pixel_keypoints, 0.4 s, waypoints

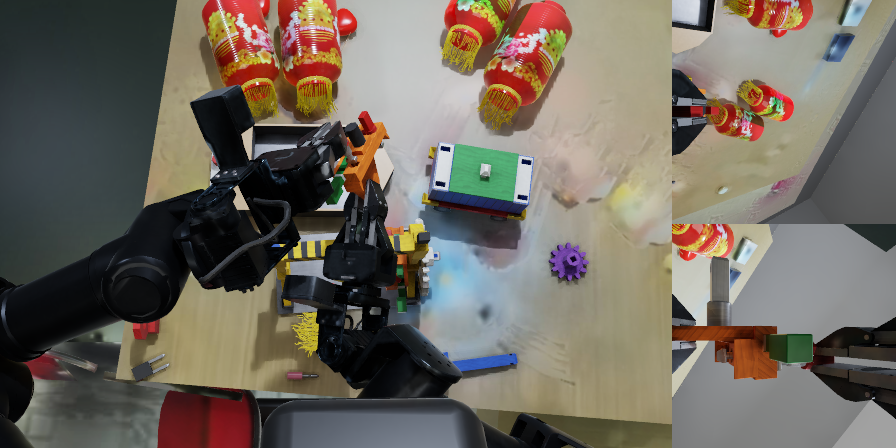R 42 -42 898, 11 -98 18, 82 -1 -57, 10. L -5 -102 795, 47 -56 68, 82 -2 -58, 9. Camera 1162, 0 -24 -97

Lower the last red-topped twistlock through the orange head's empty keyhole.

R522587500525454497538453503 L447461507506379510492381503
